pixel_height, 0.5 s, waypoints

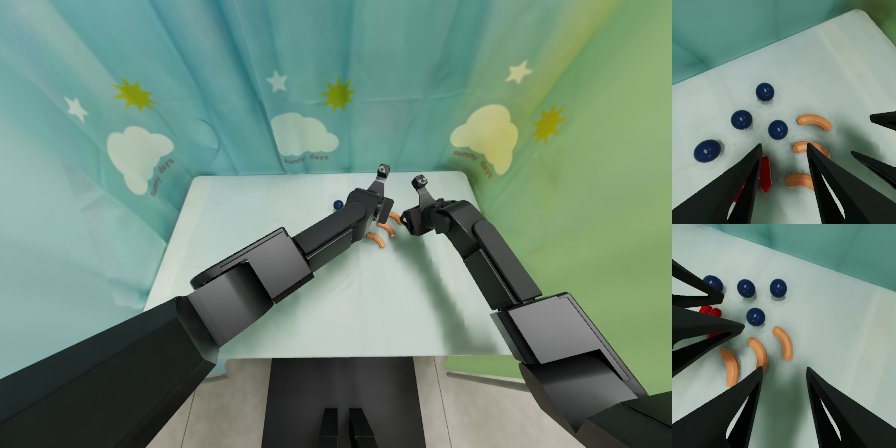R 210 549 342, -25 82 52, 90 0 43, 48. L 114 547 375, 30 80 51, 89 -5 -45, 49. Base. Camera 629, 0 87 50, 100 0 0

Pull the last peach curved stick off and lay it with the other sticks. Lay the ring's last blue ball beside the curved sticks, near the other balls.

done
